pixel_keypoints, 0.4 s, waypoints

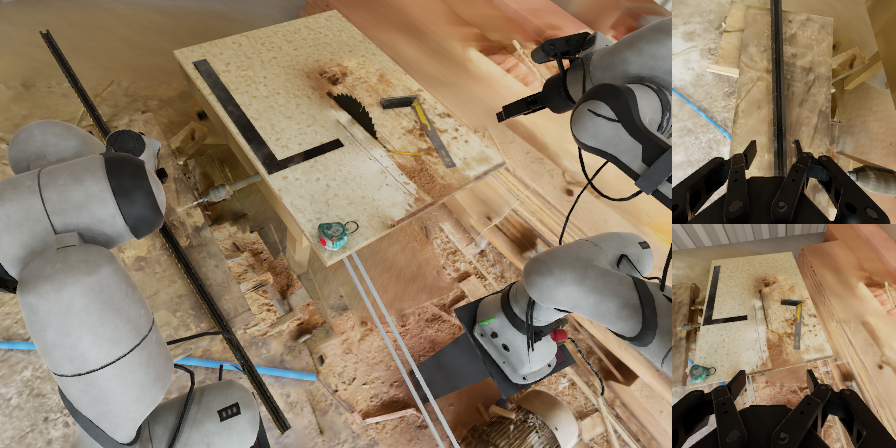R 396 -245 892, -28 4 96, 91 -29 28, 88. L -530 -87 1105, -35 19 92, 80 -45 40, 61. Camera 992, 12 -51 -85

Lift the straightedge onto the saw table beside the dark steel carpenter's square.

L304430511324440511292460507
